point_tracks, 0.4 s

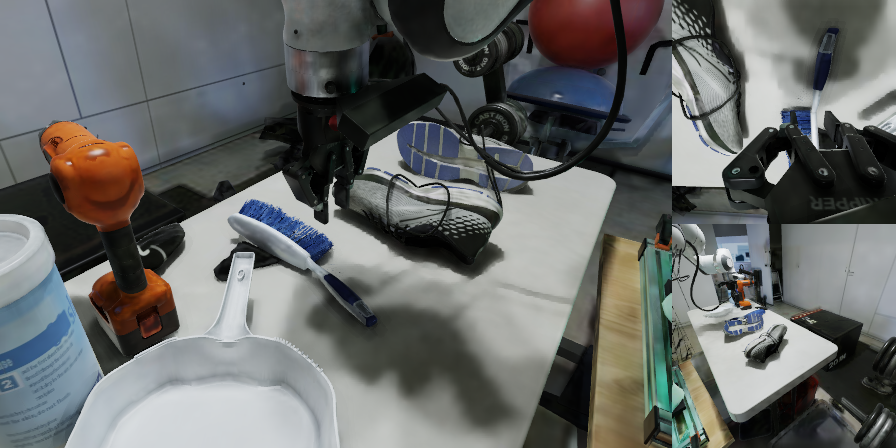R -6 -23 578, 1 77 63, -66 48 -58, 39. Camera 423, 4 -84 -55
0: (329.7, 125.1, 0.502)
1: (345.9, 197.2, 0.595)
2: (316.7, 217.4, 0.561)

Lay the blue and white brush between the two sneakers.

0: (318.6, 132.6, 0.513)
1: (332.2, 209.2, 0.598)
2: (301.3, 225.9, 0.560)
